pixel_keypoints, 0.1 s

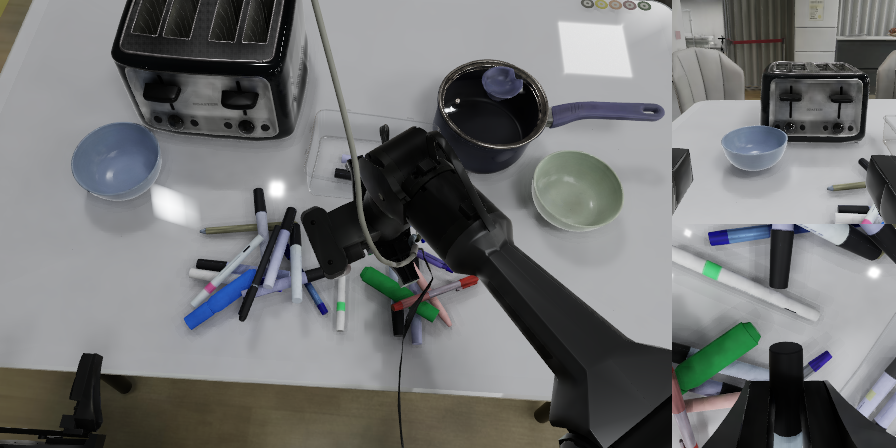R 43 15 622, -7 29 95, -39 -89 24, 12. L -296 138 486, 5 -92 39, 100 7 2, 88. Camera 692, 0 -42 -91

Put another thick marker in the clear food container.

R550429528535480530532459524
